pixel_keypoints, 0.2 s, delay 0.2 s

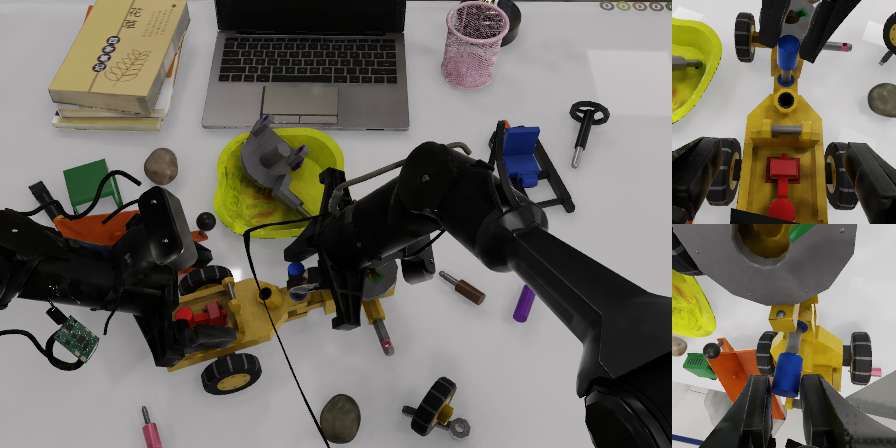R -38 46 711, -61 36 71, 9 92 -39, 17. L -130 74 701, 65 22 72, 33 78 -53, 79. Camera 726, 0 -56 -83

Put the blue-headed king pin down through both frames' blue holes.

R538506503464555498465581508 L276585508391676505368550508
